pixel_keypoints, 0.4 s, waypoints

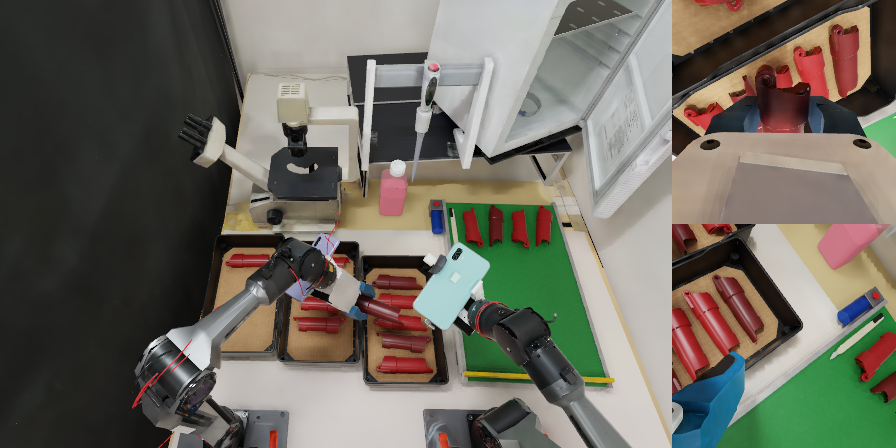R 225 168 894, -22 -6 97, 62 -78 9, 45. L 68 184 927, 42 37 83, 35 -91 23, 36. Camera 1007, -2 -56 -83

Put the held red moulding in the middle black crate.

R649576571615571569644553561 L466634492488638499485671490
